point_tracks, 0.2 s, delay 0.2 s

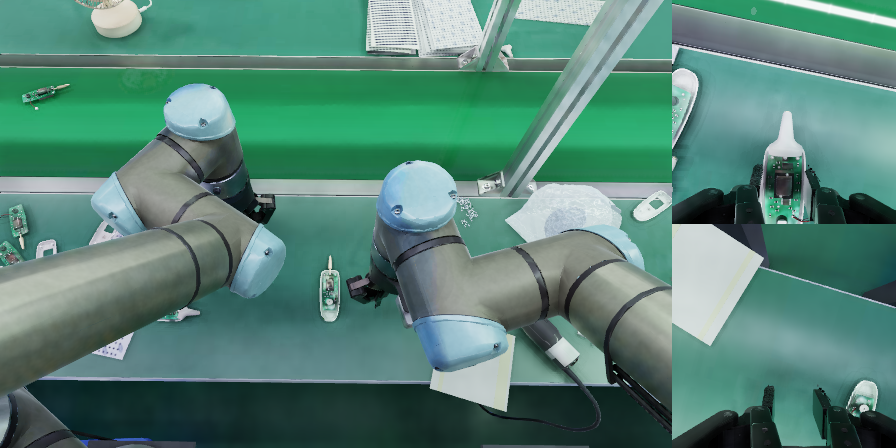R 83 113 708, 0 45 89, -96 24 -12, 34. L -167 9 801, 0 45 89, 99 -12 6, 35. Camera 770, 0 -45 -89
0: (397.2, 267.3, 0.601)
1: (404.4, 290.7, 0.712)
2: (371.8, 299.5, 0.705)
10: (228.8, 194.8, 0.693)
11: (258.2, 227.0, 0.802)
12: (227.6, 230.6, 0.799)

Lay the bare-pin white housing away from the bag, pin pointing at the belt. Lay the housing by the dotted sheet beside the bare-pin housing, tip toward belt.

0: (510.7, 279.2, 0.593)
1: (493.7, 296.3, 0.706)
2: (474.3, 314.4, 0.693)
10: (245.2, 237.1, 0.668)
11: (263.5, 266.4, 0.775)
12: (251.9, 266.4, 0.775)
